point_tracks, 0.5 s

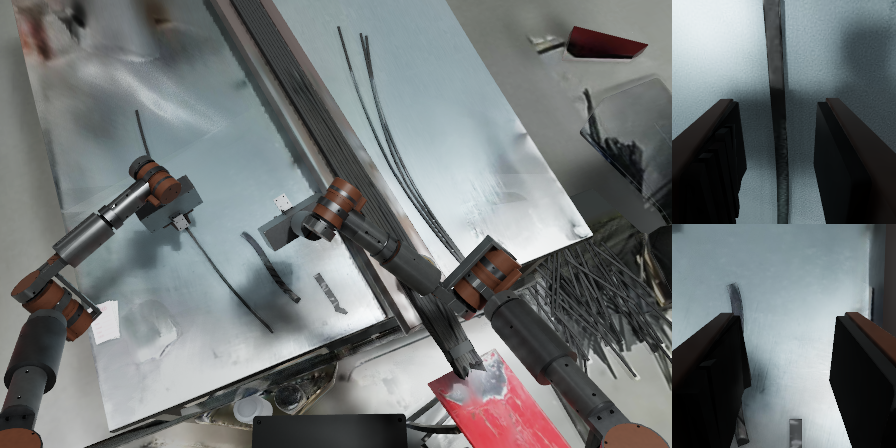R -109 -14 1166, -29 -8 95, 83 -52 21, 29. L -398 -7 1367, 1 38 92, -81 54 -21, 24. Camera 1315, -1 -37 -93
0: (298.3, 221.6, 1.052)
1: (276.6, 223.3, 1.161)
2: (295.7, 211.6, 1.171)
10: (166.5, 201.5, 1.256)
11: (173.1, 225.9, 1.362)
12: (188.2, 216.6, 1.372)

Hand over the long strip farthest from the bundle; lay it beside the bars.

0: (298.4, 222.2, 1.056)
1: (276.9, 224.6, 1.165)
2: (296.3, 212.5, 1.176)
10: (159.3, 191.8, 1.209)
11: (167.1, 217.4, 1.316)
12: (182.7, 207.7, 1.325)
